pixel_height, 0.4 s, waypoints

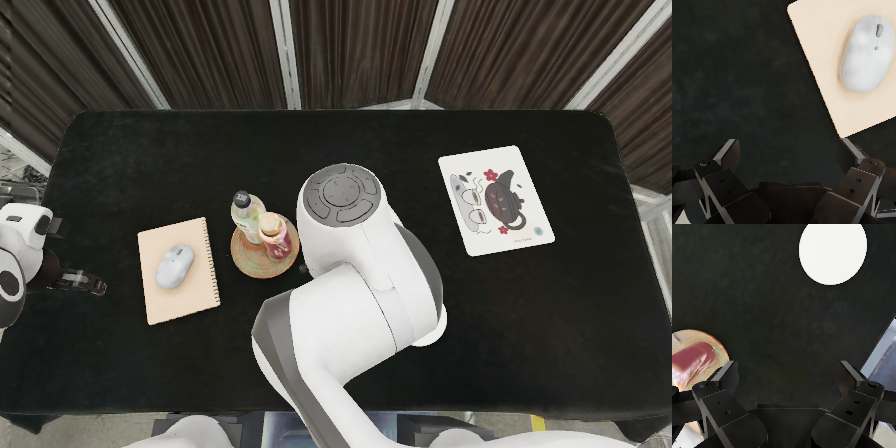R 2 635 146, -1 100 -2, 44 -1 -90, 85. L -479 715 162, 0 100 0, 99 0 -13, 84. Camera 854, 0 93 37, 100 0 0

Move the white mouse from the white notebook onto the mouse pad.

R304289199500487500500 L042304146499492500501
